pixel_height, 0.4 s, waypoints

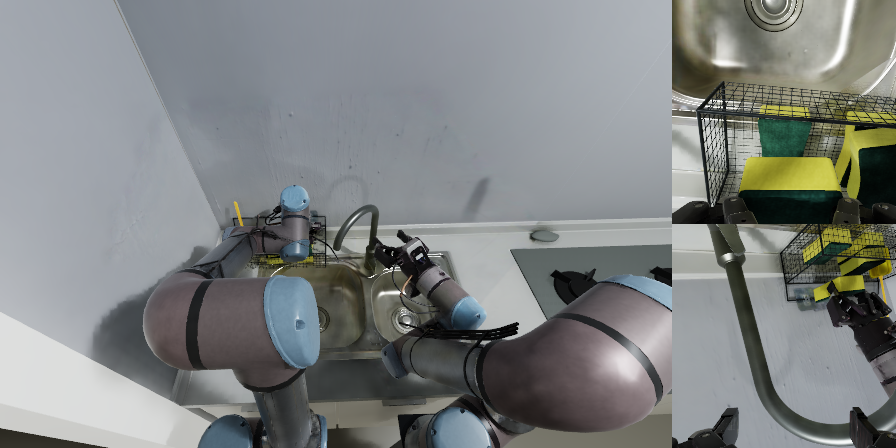R 137 648 534, -49 10 87, -86 -25 -45, 88. L -129 819 674, -5 93 35, -100 -2 -10, 56. Camera 957, -1 75 67, 100 1 0

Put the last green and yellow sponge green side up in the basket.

R386236309500500500500 L304243089503500495460
